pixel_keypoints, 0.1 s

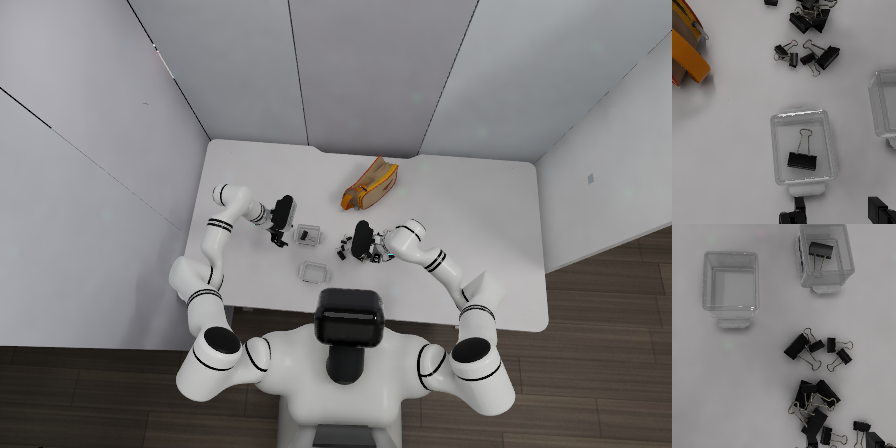R 119 79 1219, -14 15 98, 22 -96 18, 44. L -159 32 1255, 31 31 90, -22 94 -25, 56. Camera 1276, 0 -32 -95

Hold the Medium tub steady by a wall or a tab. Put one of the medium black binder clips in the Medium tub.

R543528504533550504534524503 L432486508445523507452485509
